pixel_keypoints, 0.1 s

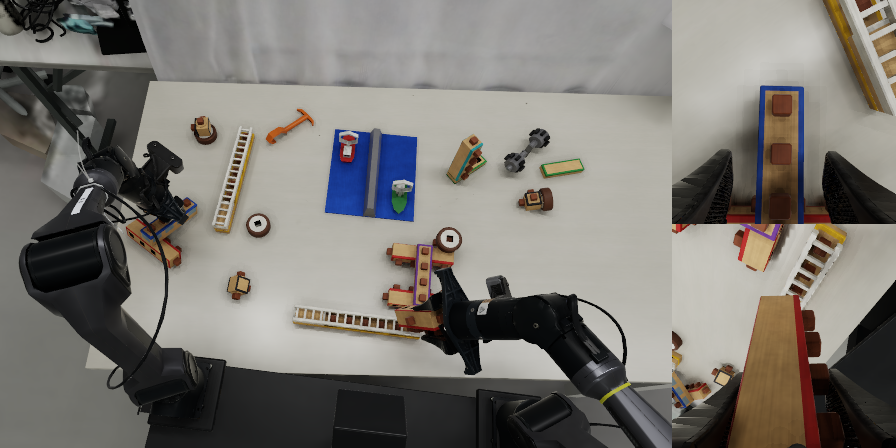R 151 162 772, -53 20 83, 27 96 -6, 43. L -343 -38 957, 10 23 97, 80 56 -22, 52. Camera 950, 2 -39 -92

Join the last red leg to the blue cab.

R647642500589636498592654502 L306446501348487501324458501
